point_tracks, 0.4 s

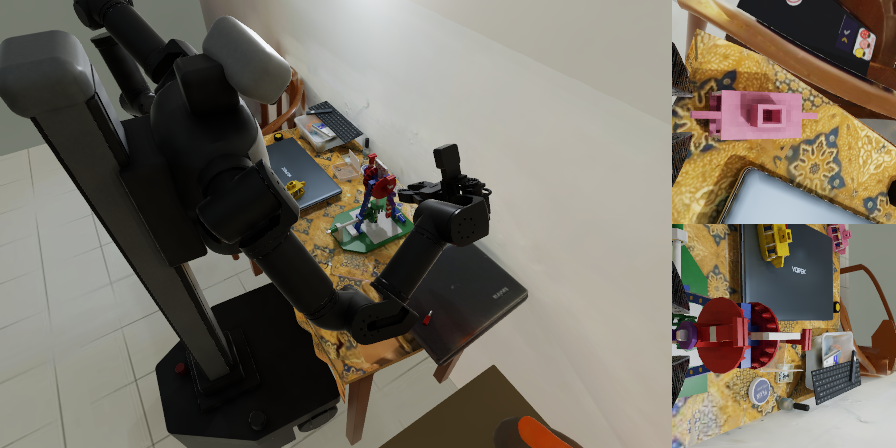R 189 -93 1047, -41 -20 89, 87 -37 32, 29. L -464 -263 1447, 26 24 94, 86 39 -34, 24. Camera 959, 0 -67 -74
0: (433.6, 195.9, 0.940)
1: (398.1, 192.9, 1.039)
2: (412.7, 186.7, 1.054)
10: (193.1, 139.7, 1.335)
11: (216.8, 155.9, 1.439)
12: (208.0, 152.1, 1.454)

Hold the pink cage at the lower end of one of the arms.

0: (433.7, 195.9, 0.940)
1: (397.9, 192.9, 1.039)
2: (412.8, 186.6, 1.054)
10: (195.2, 140.5, 1.343)
11: (217.6, 156.7, 1.449)
12: (210.1, 153.4, 1.461)
